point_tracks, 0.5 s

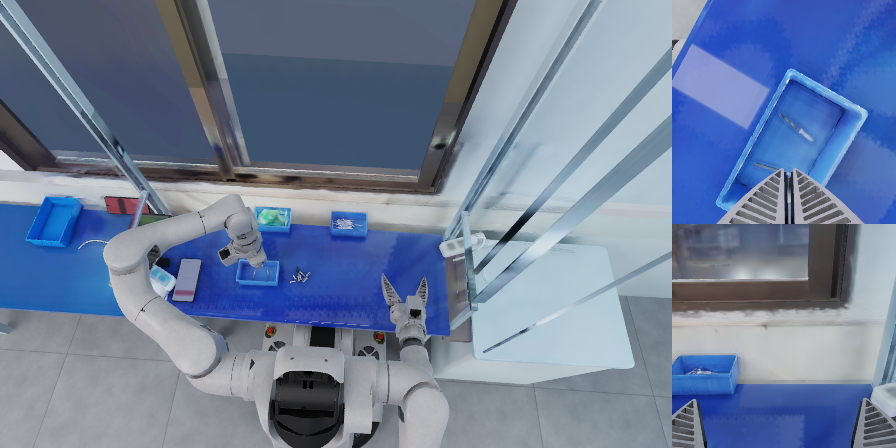R 216 175 1286, 3 -64 77, 100 5 1, 119. L -272 148 1411, -2 45 89, -46 -80 39, 3. Camera 1415, 1 -46 -89
0: (407.6, 308.6, 1.194)
1: (381.7, 277.5, 1.286)
2: (425.1, 279.8, 1.287)
10: (252.6, 253.2, 1.304)
11: (257.2, 263.5, 1.416)
12: (259.7, 269.0, 1.407)

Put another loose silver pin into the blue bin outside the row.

10: (247.4, 253.4, 1.304)
11: (252.7, 264.5, 1.415)
12: (254.7, 269.3, 1.407)
